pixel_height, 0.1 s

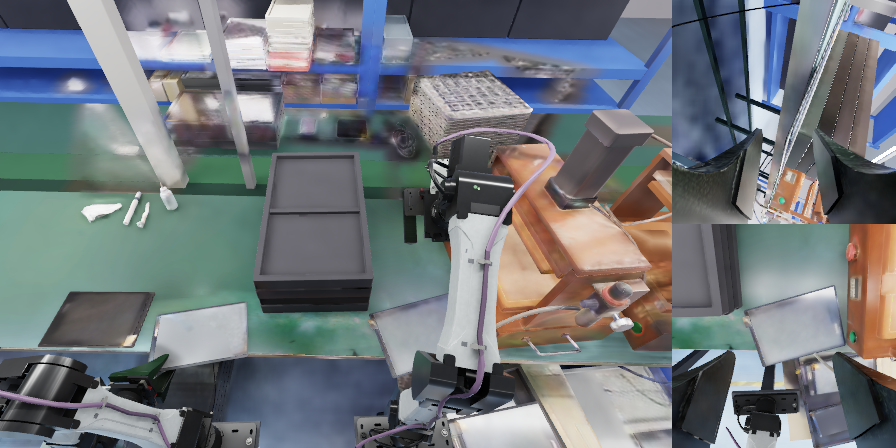R 202 529 426, 2 83 56, 100 -2 0, 87. L -415 866 282, 8 36 93, -12 -92 37, 45. Camera 865, 1 75 66, 100 -1 0

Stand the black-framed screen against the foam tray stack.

R433237335 L159357001502496508499
